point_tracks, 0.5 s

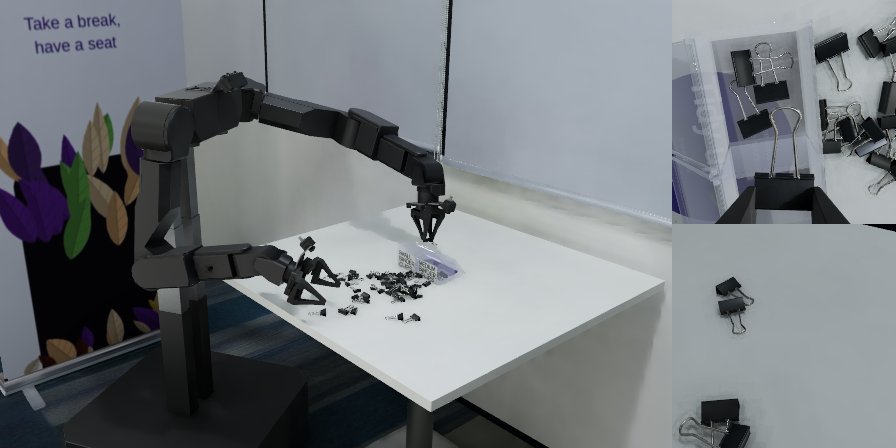R -17 161 1696, 88 43 -18, -34 32 -88, 99. L 248 32 1929, 0 99 13, -87 7 -49, 23. Camera 802, 0 -94 -34
0: (284.7, 269.3, 1.717)
1: (337.1, 281.8, 1.749)
2: (319.7, 302.2, 1.643)
10: (428.2, 191.4, 1.914)
11: (421.1, 236.3, 1.918)
12: (434.1, 235.1, 1.940)

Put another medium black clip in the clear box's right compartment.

0: (285.5, 268.6, 1.717)
1: (337.9, 281.1, 1.748)
2: (320.5, 301.5, 1.642)
10: (431.9, 197.9, 1.923)
11: (425.8, 242.6, 1.927)
12: (436.4, 241.4, 1.949)
